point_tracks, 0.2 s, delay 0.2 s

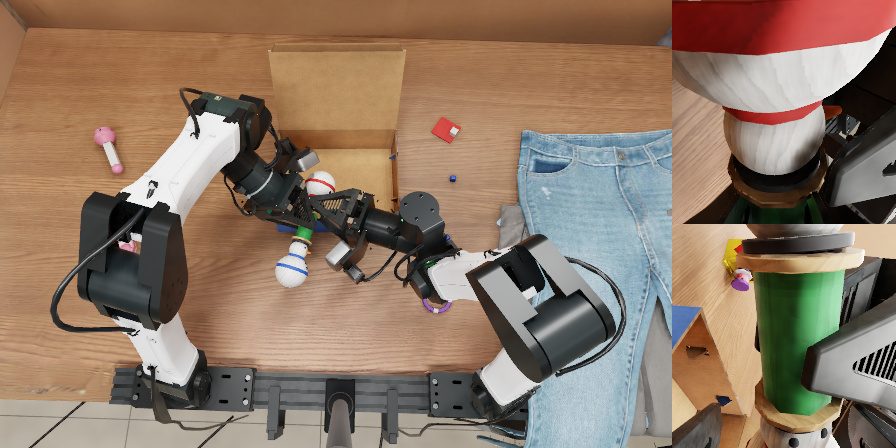R -28 -25 821, -92 -29 26, -15 -37 -92, 56. L -50 1 806, 61 59 53, 67 -1 -74, 23. Camera 910, 0 -33 -94
0: (387.3, 229.8, 0.789)
1: (323.2, 217.6, 0.855)
2: (315.2, 199.4, 0.786)
10: (255.0, 177.8, 0.742)
11: (314.0, 224.3, 0.790)
12: (297.6, 224.6, 0.822)

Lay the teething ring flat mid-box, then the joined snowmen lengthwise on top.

0: (401.7, 231.3, 0.780)
1: (336.2, 216.9, 0.847)
2: (329.6, 198.8, 0.776)
10: (254.7, 178.6, 0.742)
11: (312.2, 224.8, 0.793)
12: (300.1, 225.0, 0.817)
